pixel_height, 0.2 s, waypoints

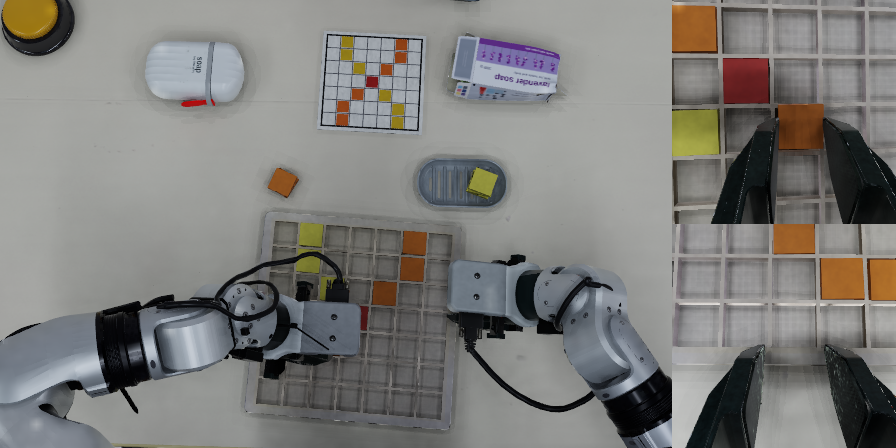R 115 846 74, -60 80 4, 8 0 100, 34. L -27 843 27, 50 85 -13, -10 -9 -99, 24. Camera 864, -2 98 18, 100 2 0

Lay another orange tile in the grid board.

R459299014500502498499 L324339021500500500490
